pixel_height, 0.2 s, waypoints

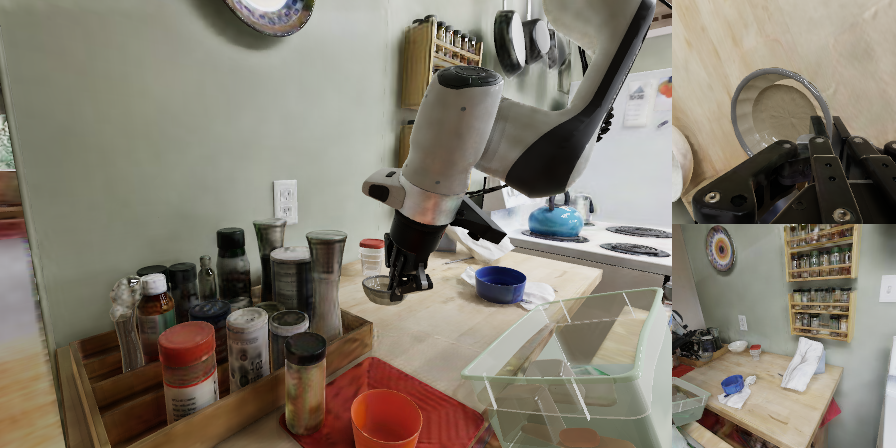R 102 220 519, -12 91 40, 23 42 -88, 10. Camera 310, 0 19 98, 100 -1 0

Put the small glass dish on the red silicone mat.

R412290111502495499491
